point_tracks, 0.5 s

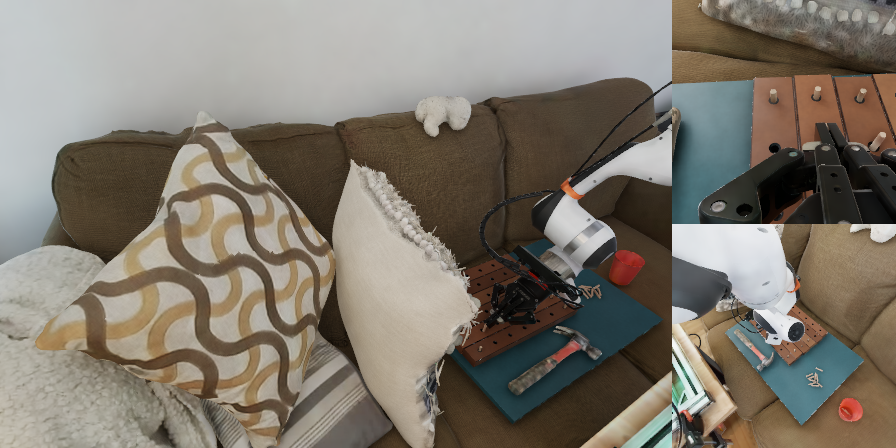R 373 237 1016, -77 64 4, -44 -56 70, 4. Camera 880, 5 -80 -60
0: (529.2, 290.5, 1.011)
1: (493.8, 325.8, 1.007)
2: (486.9, 318.5, 1.024)

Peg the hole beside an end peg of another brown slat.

0: (526.9, 293.6, 1.019)
1: (491.1, 327.8, 1.016)
2: (485.4, 321.7, 1.031)
